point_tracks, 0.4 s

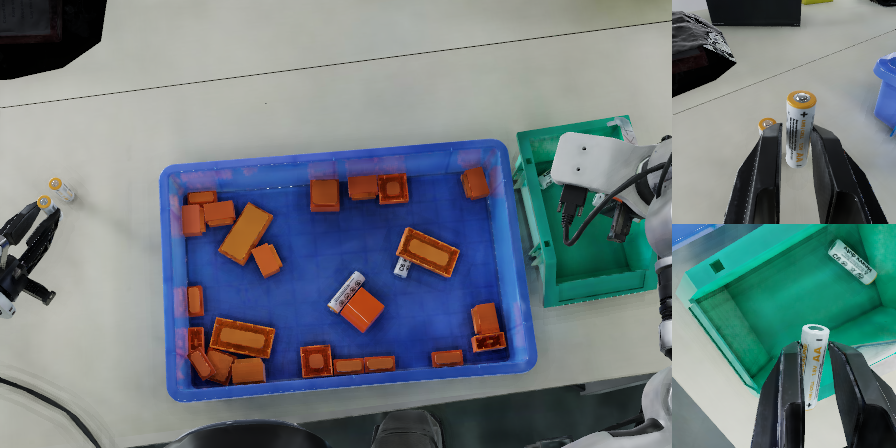R 272 -21 860, -11 13 99, 29 -94 16, 14. L -298 -12 886, 44 -77 46, 89 46 -9, 14. Camera 932, 0 -26 -97
0: (669.0, 180.6, 0.742)
1: (606.0, 218.8, 0.857)
2: (614.3, 186.6, 0.863)
10: (-29.2, 307.9, 0.831)
11: (59.6, 219.9, 0.884)
12: (31.4, 205.0, 0.888)

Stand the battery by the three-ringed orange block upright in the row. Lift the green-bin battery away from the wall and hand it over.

0: (669.4, 179.6, 0.739)
1: (607.7, 211.0, 0.856)
2: (612.5, 192.0, 0.859)
10: (-11.0, 319.2, 0.873)
11: (62.3, 226.7, 0.922)
12: (45.9, 219.1, 0.924)
